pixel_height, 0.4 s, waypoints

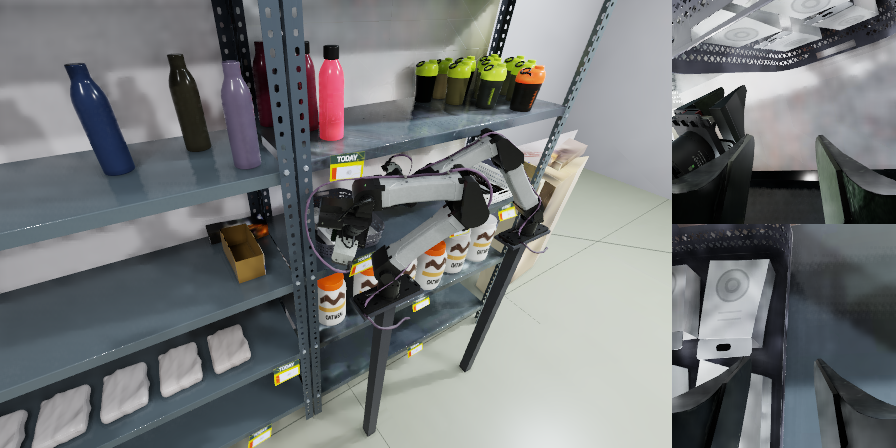R 138 593 976, -48 34 81, 88 20 44, 45. L 43 533 776, -12 70 70, -96 -26 9, 45. Camera 699, 0 58 82, 100 0 0

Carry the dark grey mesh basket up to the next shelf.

R374201111502504503499 L351217173505500501499
